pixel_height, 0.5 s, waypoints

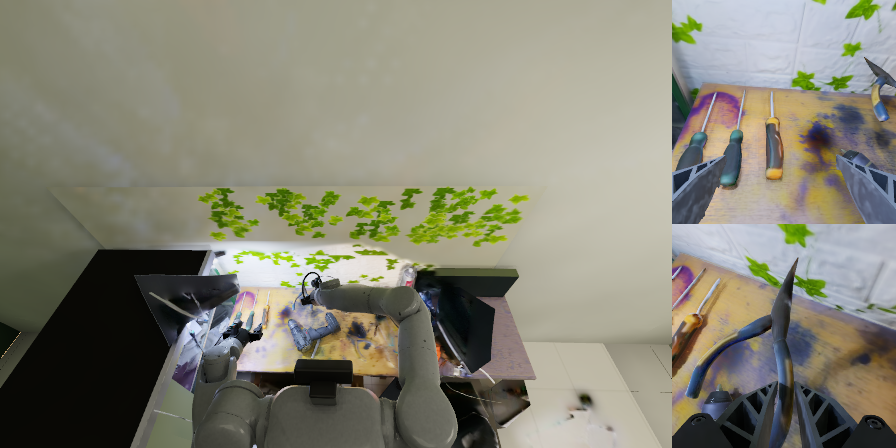R -140 1160 612, -39 84 36, 88 22 43, 11. L -362 1124 486, 11 60 79, 99 -11 -6, 78. Camera 1277, -2 74 67, 100 3 0

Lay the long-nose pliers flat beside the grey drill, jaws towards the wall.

R305305041499506501489 L252325152500500500501
